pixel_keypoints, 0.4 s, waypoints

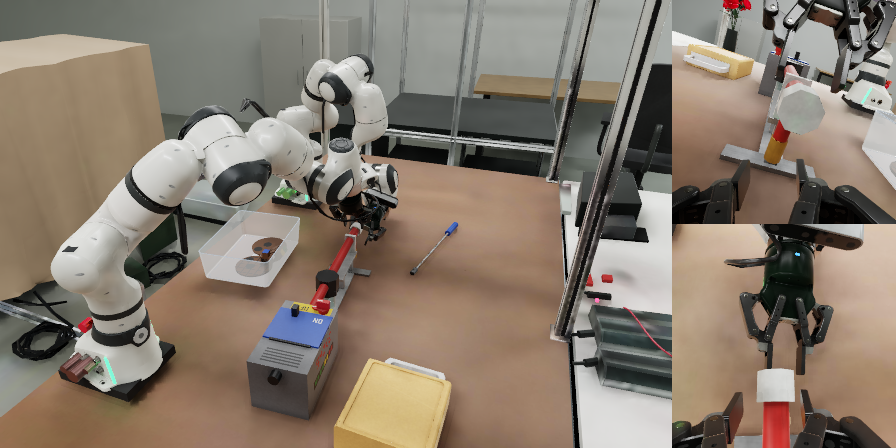R 60 -1 1570, 13 55 83, 96 14 -25, 56. L 84 51 1653, -35 58 -74, -91 -41 11, 44. Camera 890, 0 -88 -47

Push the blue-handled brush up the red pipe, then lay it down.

R516478519510506517529510519 L534492500517517500532527500
